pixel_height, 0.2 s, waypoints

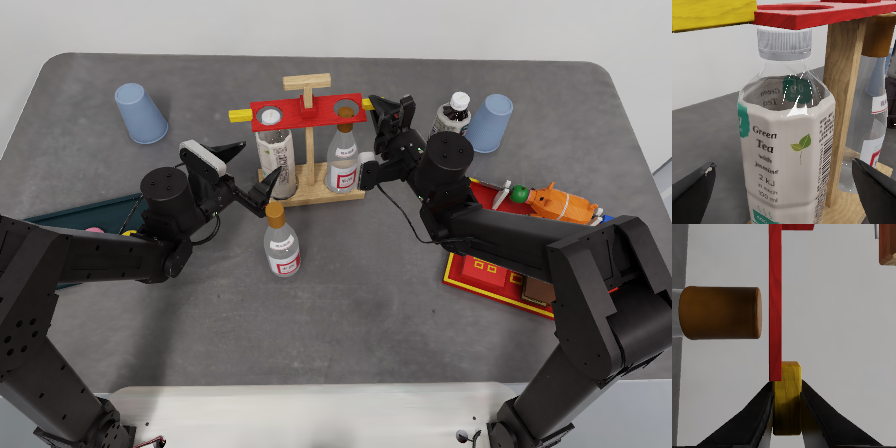R 79 519 490, -47 0 88, 0 -100 0, 14. L -116 605 435, 61 16 78, 79 0 -61, 81. Camera 747, 3 89 46, 100 -3 0

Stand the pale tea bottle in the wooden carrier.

R374112209500500500486 L246173140500501500501
